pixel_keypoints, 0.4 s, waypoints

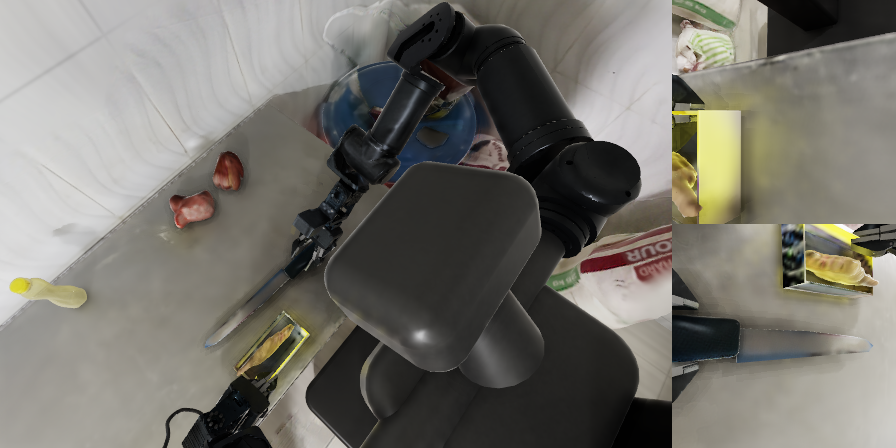R -80 88 843, -50 75 44, -73 -64 25, 41. L -143 336 725, 32 -2 95, -77 -59 25, 3. Camera 833, 0 -39 -92

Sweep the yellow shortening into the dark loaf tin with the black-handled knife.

R492500502480569498457537505 L401778501428725503440742498
